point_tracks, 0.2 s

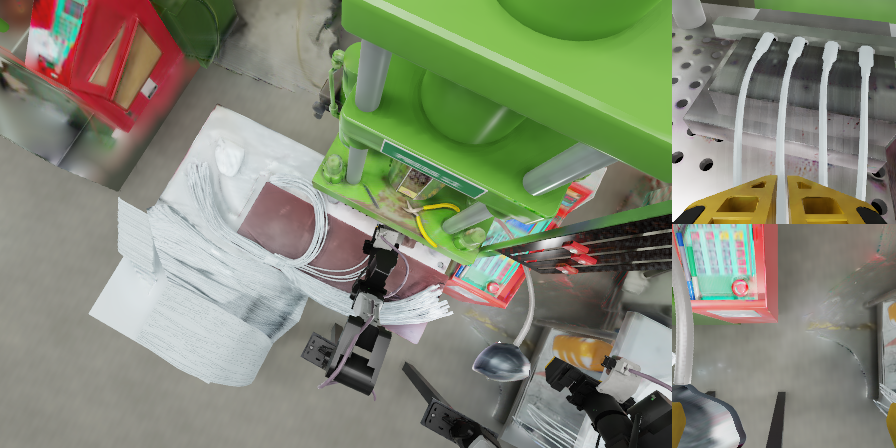R 525 325 759, 20 -26 94, 88 46 -6, 94. L 146 15 1061, 22 -77 59, 97 24 -5, 3. Camera 1107, 0 -16 -99
0: (608.7, 418.0, 0.646)
1: (554.9, 361.7, 0.762)
2: (603.8, 387.6, 0.755)
10: (378.3, 262.1, 0.990)
11: (388.1, 229.8, 1.060)
12: (380.6, 227.9, 1.062)

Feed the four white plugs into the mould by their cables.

0: (608.7, 418.0, 0.646)
1: (554.9, 361.7, 0.762)
2: (603.9, 387.6, 0.755)
10: (378.4, 262.3, 0.990)
11: (387.7, 229.8, 1.061)
12: (381.2, 228.2, 1.062)
